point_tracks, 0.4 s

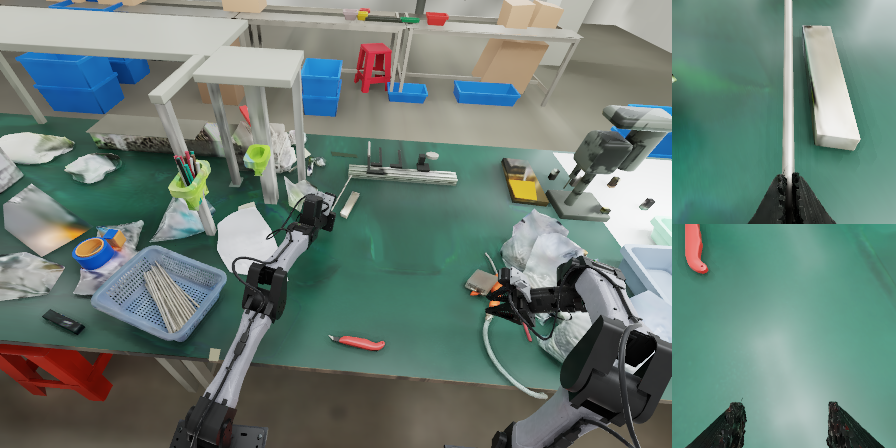R 395 204 797, -72 24 65, 38 -65 66, 40. L -27 -40 1177, 34 -28 90, 92 32 -25, 6. Camera 877, 3 -70 -72
0: (545.7, 300.1, 0.719)
1: (490.6, 314.0, 0.778)
2: (491.9, 294.7, 0.817)
10: (316.3, 221.9, 1.069)
11: (332.0, 214.4, 1.174)
12: (325.8, 212.3, 1.180)

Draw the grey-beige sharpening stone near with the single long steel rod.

0: (545.7, 300.1, 0.719)
1: (490.6, 314.1, 0.777)
2: (491.9, 294.7, 0.817)
10: (316.2, 220.1, 1.063)
11: (331.3, 212.0, 1.168)
12: (326.5, 210.3, 1.173)
